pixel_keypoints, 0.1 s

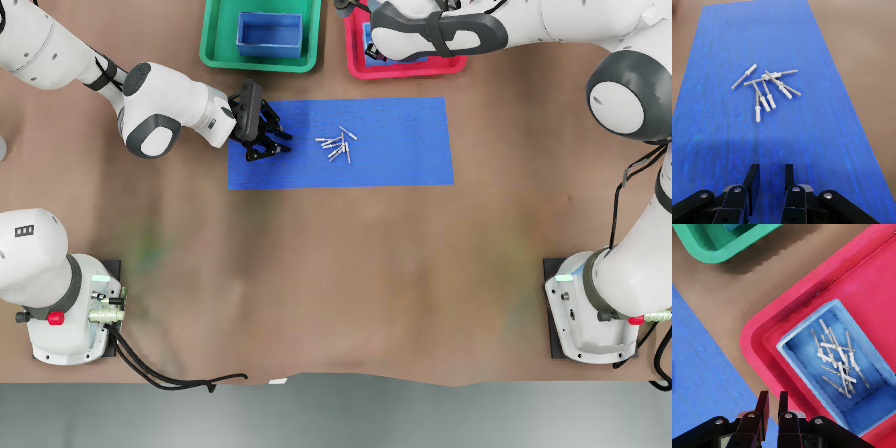R 102 -358 1264, 1 25 97, 54 -82 21, 12. L -111 -176 1316, 70 23 67, -11 97 -22, 24. Camera 1257, -1 -23 -97

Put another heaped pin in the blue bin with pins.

R548224495538279496549259496 L405351502448395501450363502
